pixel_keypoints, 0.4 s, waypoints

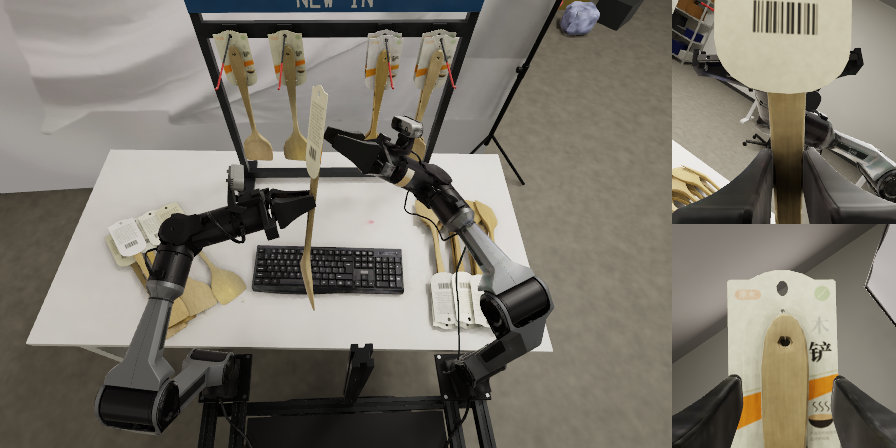R 0 -143 611, -84 -31 -44, -28 -45 85, 49. L -52 -43 644, 95 -28 11, 23 46 -85, 17. Camera 1016, 0 -51 -86

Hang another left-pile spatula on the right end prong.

R544409490495378478482360484 L405493500472467512470461489
